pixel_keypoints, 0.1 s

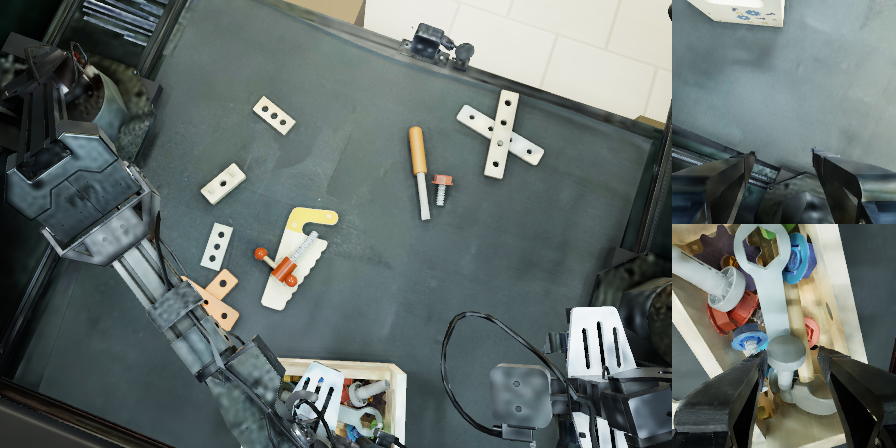R -32 260 667, 11 24 97, -38 91 -18, 37. L 242 169 548, -8 18 98, -3 -98 17, 47. Camera 779, 0 -18 -98

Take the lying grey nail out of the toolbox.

R461804531485748526468813527 L788754500714678501720777499
